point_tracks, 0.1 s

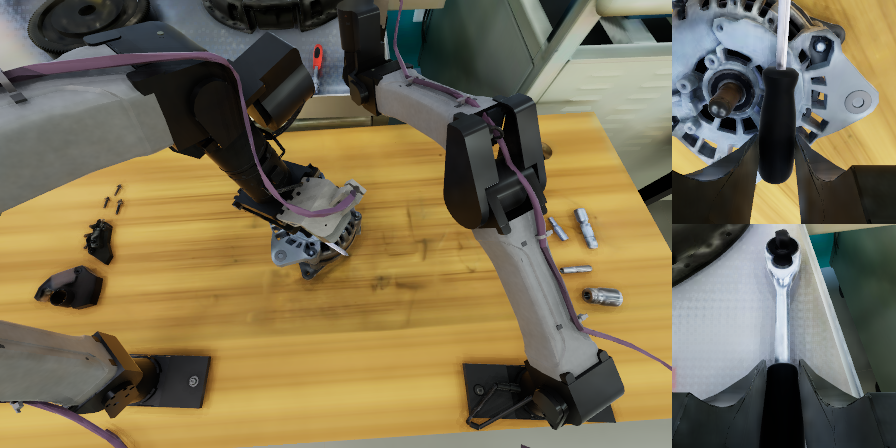R 64 -391 654, 13 -80 58, 99 12 -6, 24. L -76 -17 453, 35 48 80, -51 82 -27, 26. Camera 541, -3 -41 -91
0: (360.5, 74.7, 0.584)
1: (355.2, 46.3, 0.655)
2: (375.0, 48.0, 0.653)
10: (237.9, 161.9, 0.357)
11: (277.9, 225.2, 0.447)
12: (294.4, 201.1, 0.459)

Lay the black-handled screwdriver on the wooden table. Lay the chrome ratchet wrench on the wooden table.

0: (360.3, 75.9, 0.583)
1: (358.9, 48.8, 0.655)
2: (367.9, 49.4, 0.654)
10: (238.4, 168.1, 0.358)
11: (282.2, 223.7, 0.451)
12: (289.4, 213.1, 0.457)
